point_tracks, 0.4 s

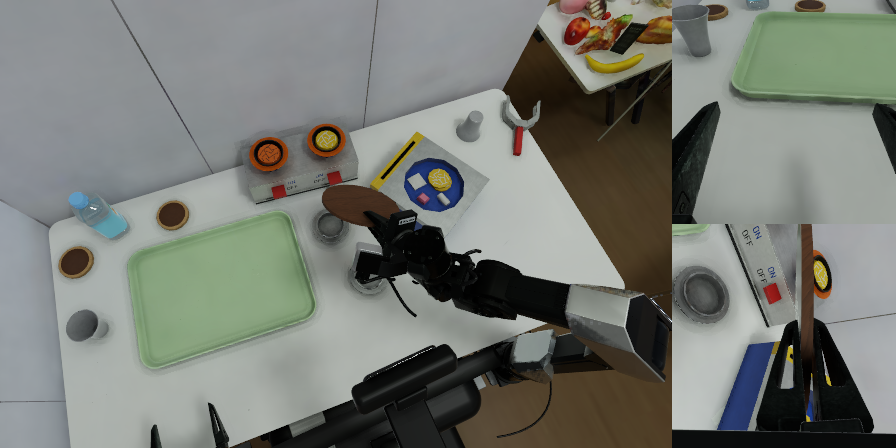R 66 -7 733, -58 -51 63, 19 -84 -51, 5. L -266 357 725, -38 -81 45, 93 -35 14, 94. Camera 903, 0 -36 -93
0: (419.9, 258.2, 0.657)
1: (370.9, 226.2, 0.740)
2: (374.3, 214.2, 0.727)
10: (201.1, 500.6, 0.671)
11: (216.8, 411.7, 0.733)
12: (153.9, 438.9, 0.717)

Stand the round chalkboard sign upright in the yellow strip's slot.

0: (419.4, 240.1, 0.589)
1: (348.7, 214.2, 0.644)
2: (352.5, 202.5, 0.638)
10: (201.1, 500.6, 0.671)
11: (216.6, 411.7, 0.733)
12: (153.7, 439.0, 0.717)
